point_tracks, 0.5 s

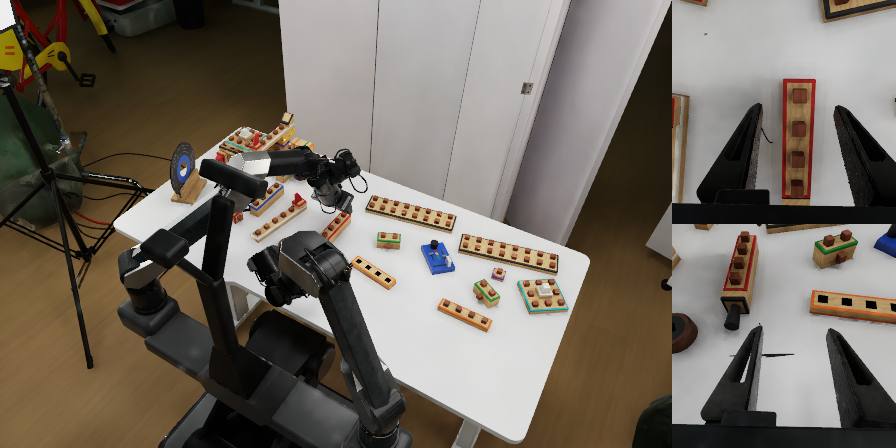R -32 94 1287, 51 -30 81, 84 39 -38, 48. L 10 -48 1442, 27 34 90, 84 37 -40, 58. Camera 1042, 0 -72 -69
0: (294.9, 281.5, 1.190)
1: (311.5, 256.8, 1.299)
2: (334.5, 268.4, 1.274)
10: (326.8, 189.1, 1.334)
11: (351.7, 211.8, 1.427)
12: (327.6, 201.7, 1.458)

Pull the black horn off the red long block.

0: (295.1, 282.3, 1.191)
1: (311.9, 257.8, 1.301)
2: (334.6, 269.1, 1.275)
10: (327.9, 191.7, 1.343)
11: (352.5, 213.8, 1.435)
12: (328.7, 203.7, 1.466)
